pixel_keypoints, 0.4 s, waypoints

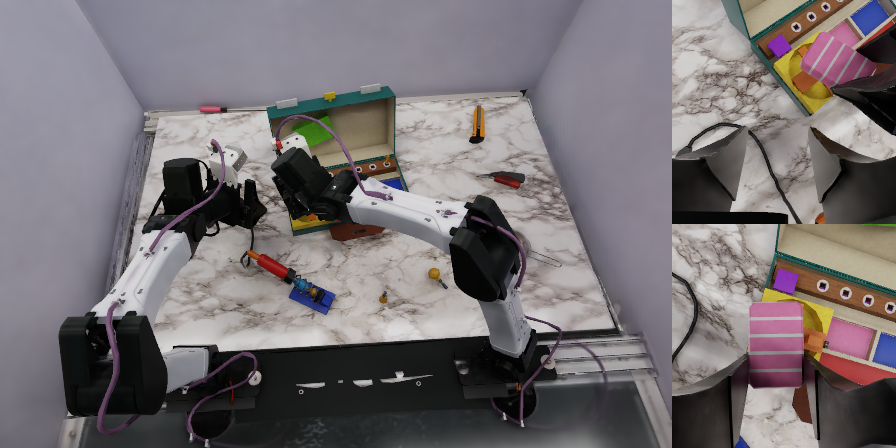R -72 -60 900, -33 -24 91, 86 -48 18, 52. L -188 -43 878, 48 -35 80, 87 30 -39, 60. Camera 890, -2 -48 -88

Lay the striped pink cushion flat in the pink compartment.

R495433421462437424473424421 L375484510432479503410454503
